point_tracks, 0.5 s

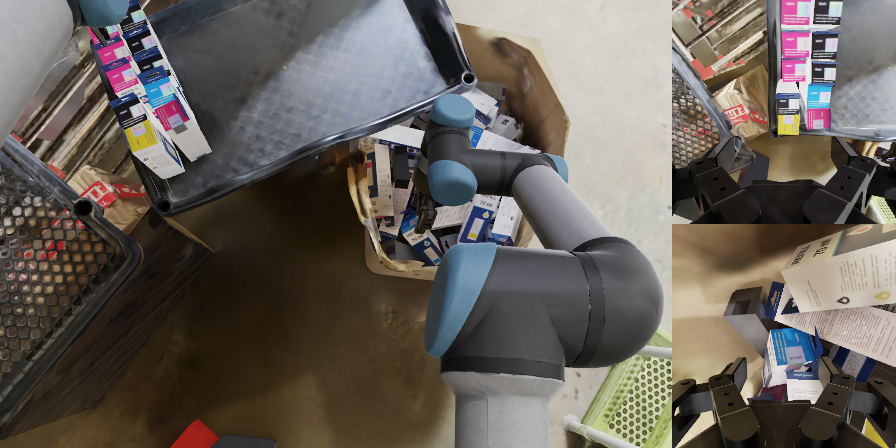R 177 -18 1158, -9 62 78, 2 -79 62, 65. L -340 -219 688, 5 30 95, 90 -42 8, 85. Camera 964, 0 -19 -98
0: (431.4, 177.4, 1.064)
1: (420.4, 231.5, 1.132)
2: (417.3, 200.7, 1.184)
10: (9.3, -16.2, 0.574)
11: (107.0, 35.6, 0.692)
12: (29.0, 68.0, 0.684)

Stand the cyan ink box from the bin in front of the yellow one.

0: (429.8, 182.4, 1.091)
1: (418.9, 235.1, 1.158)
2: (415.4, 204.8, 1.211)
10: (9.3, -16.4, 0.573)
11: (107.1, 35.4, 0.692)
12: (28.9, 67.9, 0.684)
